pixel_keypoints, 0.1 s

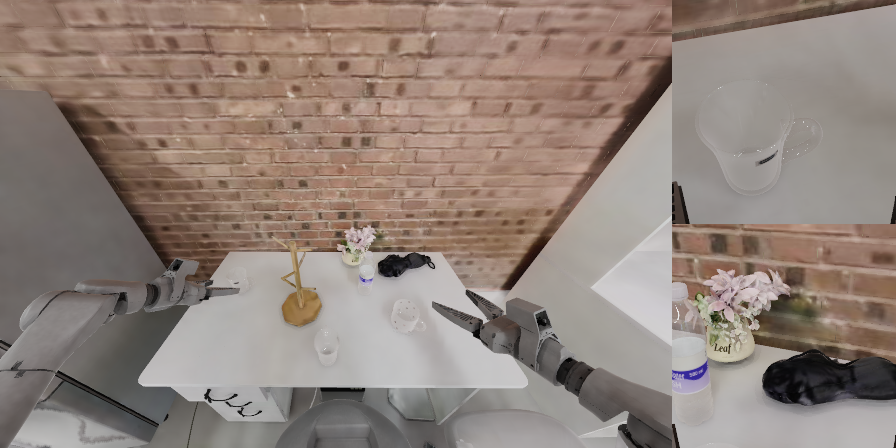R 353 229 570, -29 -16 94, 95 -18 27, 119. L -424 236 710, 23 23 95, 95 15 -27, 116. Base. Camera 721, 0 -84 -54

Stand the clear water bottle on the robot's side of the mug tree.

R659652500598621502632604498 L352589504398591508366580502 B500500500
